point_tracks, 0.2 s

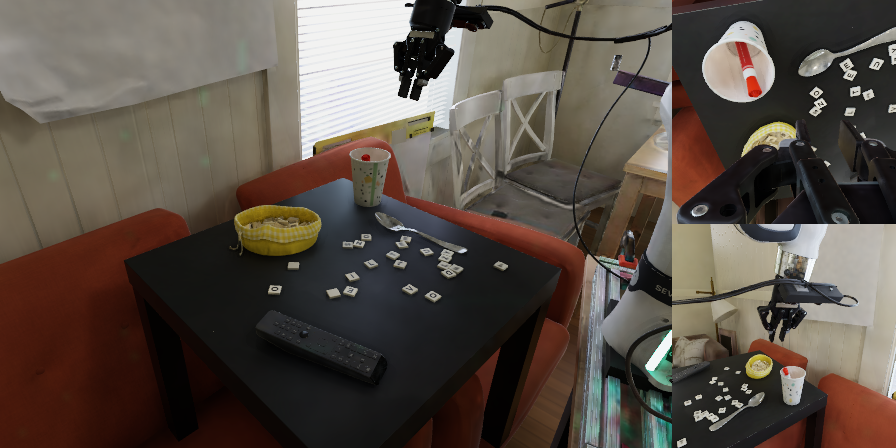R 140 -250 856, -25 94 25, 59 35 -73, 28. Camera 447, 1 -87 -48
0: (428.9, 26.3, 0.826)
1: (400.8, 90.6, 0.873)
2: (418.9, 94.1, 0.838)

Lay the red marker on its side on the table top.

0: (405.3, 40.6, 0.872)
1: (381.6, 101.9, 0.912)
2: (401.6, 105.1, 0.884)
